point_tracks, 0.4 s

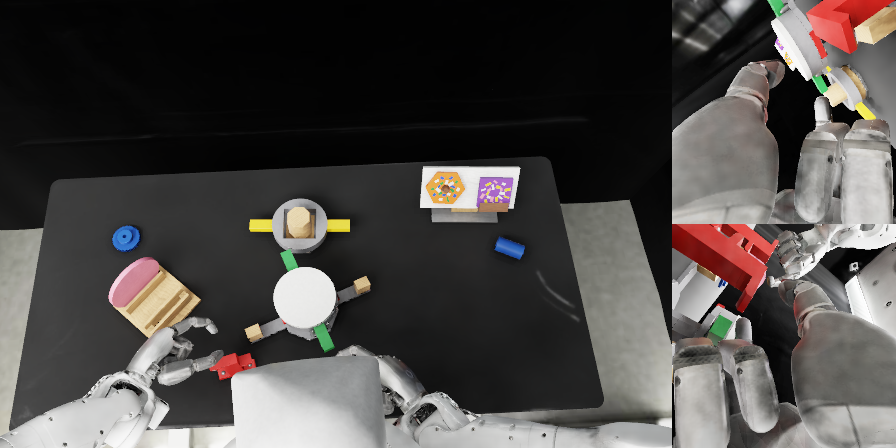R 2 288 1107, -94 11 33, -11 80 -59, 40, tips -59 -67 200, -54 -115 198, -30 -76 98, -10 -80 91, 9 -86 81. L -230 227 1113, 89 0 46, -34 -68 65, 42, tips -49 71 195, -48 122 195, -25 80 97, -5 82 92, 13 87 82. Camera 1240, -2 -41 -91
0: (398.9, 375.3, 1.067)
1: (338.6, 362.2, 1.124)
2: (335.0, 392.5, 1.089)
3: (-0.059, -0.067, 0.200)
4: (-0.054, -0.115, 0.198)
5: (-0.030, -0.076, 0.098)
6: (-0.010, -0.080, 0.091)
7: (0.009, -0.086, 0.081)
10: (148.9, 350.3, 1.057)
11: (211.2, 330.9, 1.133)
12: (217.9, 357.6, 1.093)
13: (-0.049, 0.071, 0.195)
14: (-0.048, 0.122, 0.195)
15: (-0.025, 0.080, 0.097)
16: (-0.005, 0.082, 0.092)
17: (0.013, 0.087, 0.082)

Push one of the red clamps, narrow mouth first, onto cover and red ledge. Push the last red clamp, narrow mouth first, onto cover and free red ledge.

0: (398.8, 375.3, 1.067)
1: (338.6, 361.6, 1.125)
2: (334.9, 393.2, 1.088)
3: (-0.059, -0.067, 0.199)
4: (-0.053, -0.115, 0.198)
10: (144.3, 368.9, 1.059)
11: (206.5, 348.3, 1.136)
12: (211.5, 380.1, 1.104)
14: (-0.048, 0.121, 0.195)
